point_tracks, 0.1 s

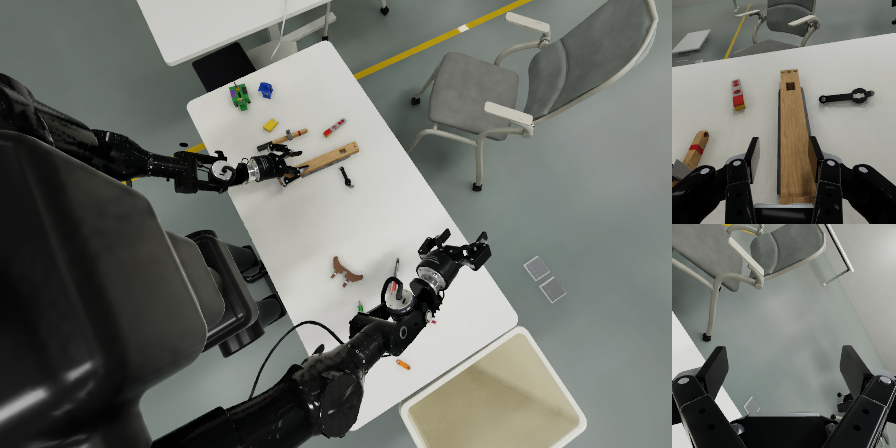R 314 21 644, 68 -59 44, 58 7 -81, 87. L -109 -205 865, 79 -30 53, 41 91 -10, 49. Camera 846, 0 -23 -97
0: (441.0, 265.4, 0.592)
1: (446.1, 230.8, 0.688)
2: (489.9, 235.1, 0.601)
10: (267.7, 167.3, 0.801)
11: (306.5, 170.0, 0.862)
12: (298.0, 151.0, 0.869)

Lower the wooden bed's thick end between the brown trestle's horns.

10: (269.0, 167.9, 0.806)
11: (307.4, 171.0, 0.867)
12: (299.1, 152.9, 0.876)
